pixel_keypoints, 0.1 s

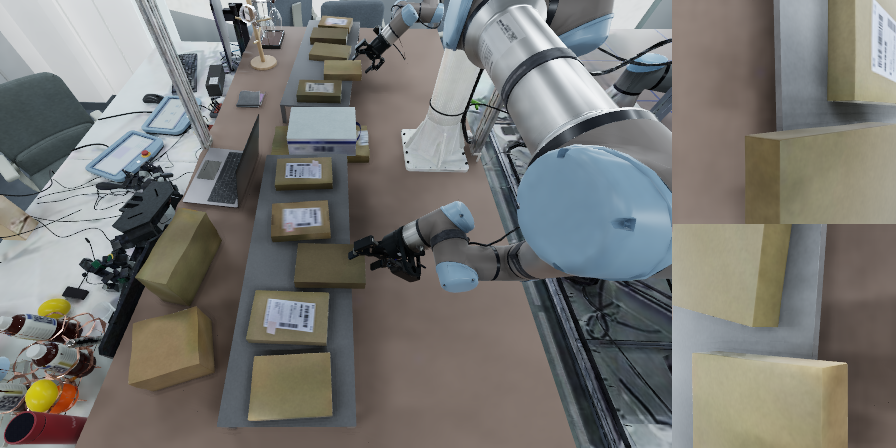R 112 -766 1503, -68 42 60, 74 40 54, 87. L 68 109 880, -68 41 61, -73 -41 -55, 88. Camera 918, 0 -58 -81

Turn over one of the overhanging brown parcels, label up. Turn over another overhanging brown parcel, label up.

R541237501515254501530276501 L557534502510547502536566502
